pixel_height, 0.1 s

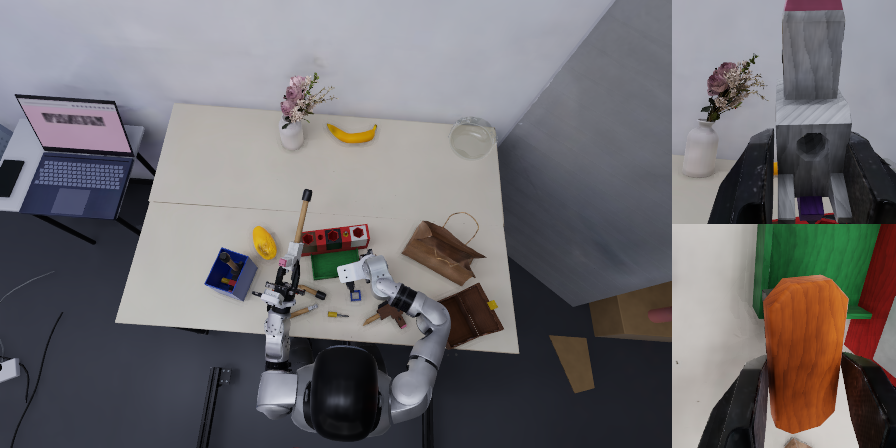R 96 1057 269, -9 95 30, -26 -31 91, 34. L -106 905 238, 22 -42 88, 93 -20 -32, 26. Camera 1124, 1 93 35, 100 -1 0

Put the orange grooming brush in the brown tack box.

R386276078502525500466 L291262218500500500474
